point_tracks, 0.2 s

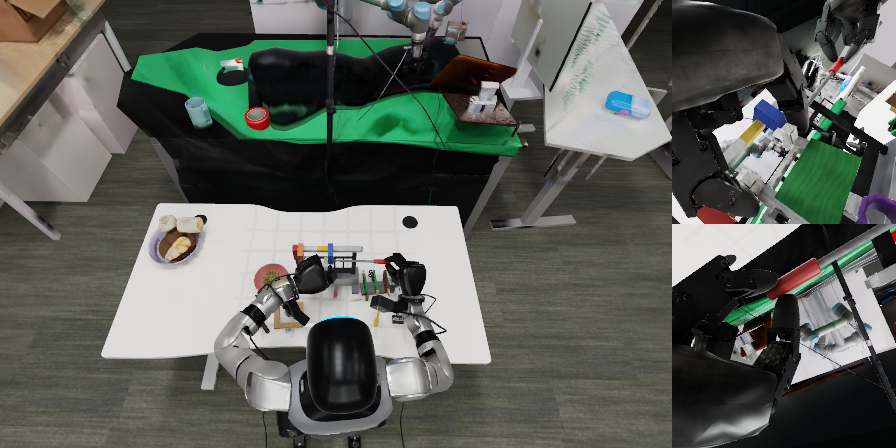R 158 114 1082, -49 -39 78, 2 -90 -44, 13, tips -8 77 126, 2 97 123, -44 50 62. L -56 139 1085, 4 -27 96, -100 -2 3, 67, tips -18 -46 127, -20 -126 126, -52 -47 58. Camera 1138, -1 -57 -82
0: (414.8, 282.5, 0.988)
1: (387.9, 266.6, 1.089)
2: (388.8, 257.3, 1.075)
3: (-0.008, 0.077, 0.126)
4: (0.002, 0.097, 0.123)
5: (-0.044, 0.050, 0.062)
10: (313.6, 287.5, 0.970)
11: (303.2, 269.5, 1.087)
12: (331.8, 270.2, 1.084)
13: (-0.018, -0.046, 0.127)
14: (-0.020, -0.126, 0.126)
15: (-0.052, -0.047, 0.058)

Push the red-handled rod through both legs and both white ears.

0: (410.1, 282.2, 0.988)
1: (383.7, 264.8, 1.086)
2: (384.2, 259.2, 1.077)
4: (0.002, 0.098, 0.123)
10: (313.7, 287.7, 0.970)
11: (310.6, 269.8, 1.086)
12: (324.7, 270.2, 1.085)
